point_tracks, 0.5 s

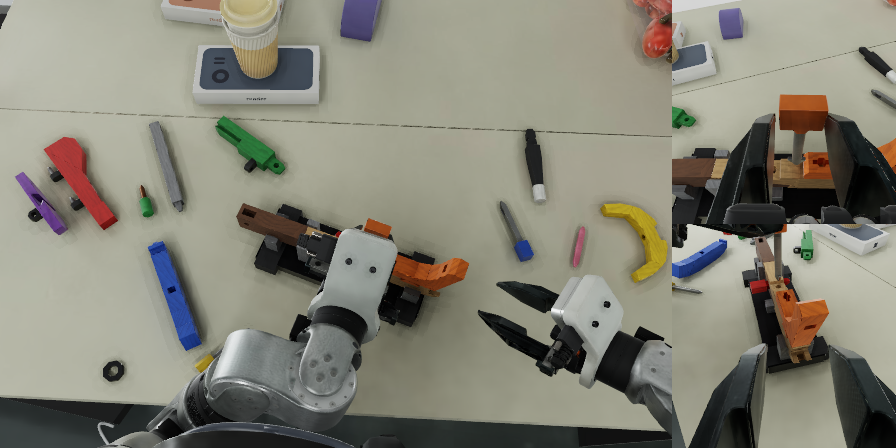R 162 79 566, -76 -36 53, 59 -74 34, 31. L 39 12 571, 31 -67 67, 94 34 -9, 26. Camera 683, 0 -41 -91
0: (621.3, 362.5, 0.502)
1: (484.7, 323.7, 0.558)
2: (509.8, 283.5, 0.575)
10: (338.6, 331.3, 0.491)
11: (396.4, 244.2, 0.569)
12: (353.8, 228.5, 0.573)

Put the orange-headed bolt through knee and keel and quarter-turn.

0: (621.2, 362.4, 0.502)
1: (484.4, 324.0, 0.557)
2: (510.0, 283.0, 0.575)
10: (357.2, 335.6, 0.486)
11: (409.4, 245.0, 0.564)
12: (378.2, 233.9, 0.568)
